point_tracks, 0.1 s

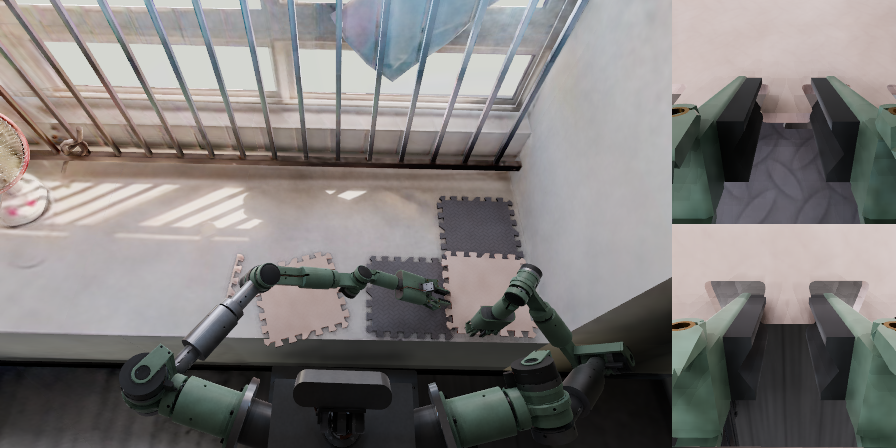R 461 355 1325, 0 51 86, 100 5 -3, 20. L 371 252 1385, 87 30 40, -6 86 -51, 24. Camera 1380, -1 -51 -86
0: (489.1, 321.5, 1.222)
1: (470.9, 332.2, 1.326)
2: (483.2, 333.0, 1.325)
10: (417.1, 289.6, 1.336)
11: (445.3, 304.0, 1.373)
12: (444.2, 291.7, 1.396)

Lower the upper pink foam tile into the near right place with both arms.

0: (489.7, 322.8, 1.225)
1: (474.8, 333.6, 1.329)
2: (480.9, 334.0, 1.328)
10: (417.6, 291.4, 1.340)
11: (445.6, 301.9, 1.383)
12: (445.1, 296.3, 1.393)
